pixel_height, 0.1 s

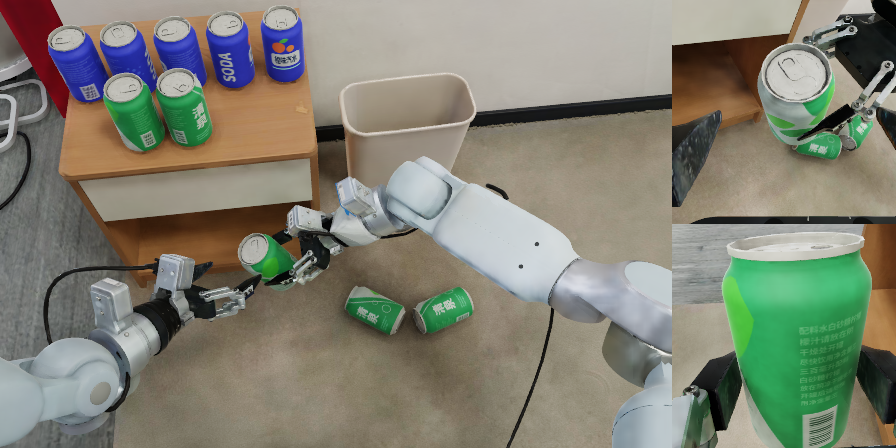R -115 902 451, -81 58 -12, -14 1 99, 65. L -155 830 408, 50 48 72, 86 -33 -38, 95. Camera 1193, 0 86 51, 100 0 0

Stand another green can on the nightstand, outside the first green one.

R266263297500500501459 L236269364500500500501
